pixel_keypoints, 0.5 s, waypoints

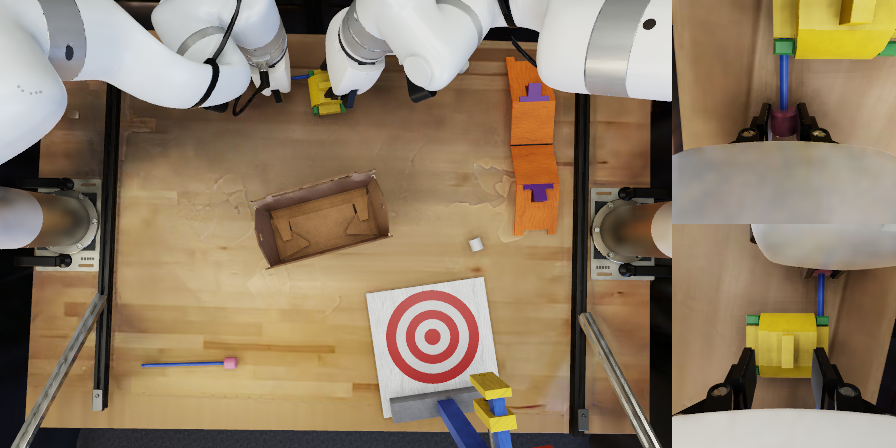R -7 -253 771, -30 7 95, -14 -99 3, 42. L -106 -276 837, 4 2 100, 14 99 -3, 21. Camera 860, 0 -3 -100

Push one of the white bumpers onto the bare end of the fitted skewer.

R550208490562278494556221493 L432247500445293500444277500
